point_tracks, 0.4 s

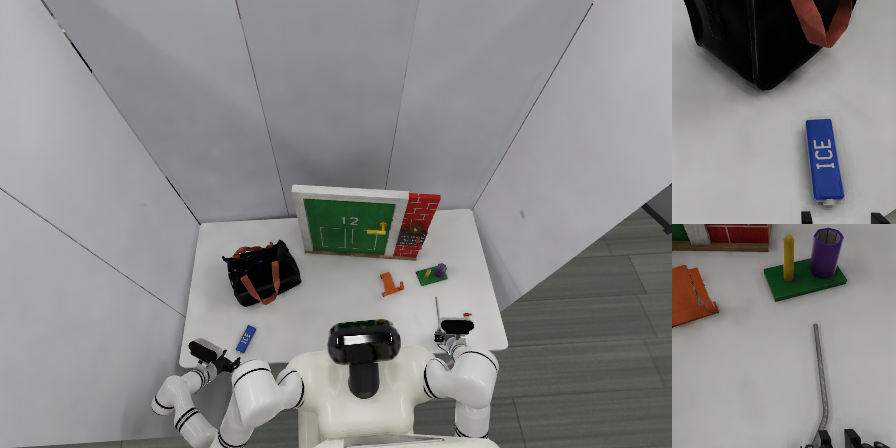R 381 386 1295, 3 -1 100, 100 0 -3, 16. L -361 454 1244, 21 4 98, 90 38 -20, 50. Camera 1371, -2 -49 -87
0: (453.4, 344.3, 1.175)
1: (438.3, 332.7, 1.296)
2: (448.4, 332.8, 1.295)
10: (211.0, 369.8, 1.127)
11: (238.7, 362.1, 1.237)
12: (221.4, 352.7, 1.251)

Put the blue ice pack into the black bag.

0: (453.4, 344.4, 1.175)
1: (438.3, 332.8, 1.296)
2: (448.5, 332.8, 1.295)
10: (210.8, 372.9, 1.133)
11: (238.8, 363.7, 1.243)
12: (221.0, 355.6, 1.258)
